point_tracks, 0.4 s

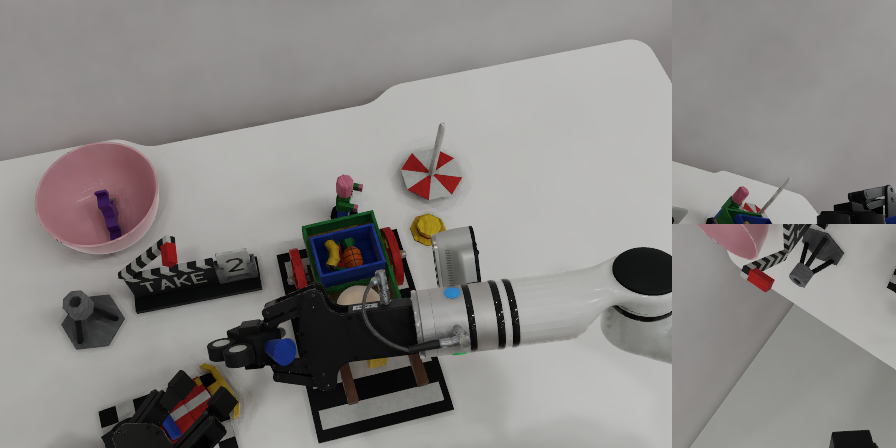R -67 104 597, -99 13 8, 15 97 19, 24. L -114 143 568, 56 -68 46, 66 4 -75, 59. Camera 804, 0 -46 -89
0: (396.3, 327.2, 0.588)
1: (254.1, 320.2, 0.593)
2: (262.5, 367.5, 0.602)
10: (91.0, 527.7, 0.513)
11: (222.9, 409.8, 0.539)
12: (173.7, 387.8, 0.598)

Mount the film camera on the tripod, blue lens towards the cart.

0: (396.2, 327.1, 0.588)
1: (256.3, 333.2, 0.596)
2: (260.2, 354.8, 0.599)
10: (113.7, 497.1, 0.523)
11: (242.0, 382.5, 0.548)
12: (191.2, 362.9, 0.608)
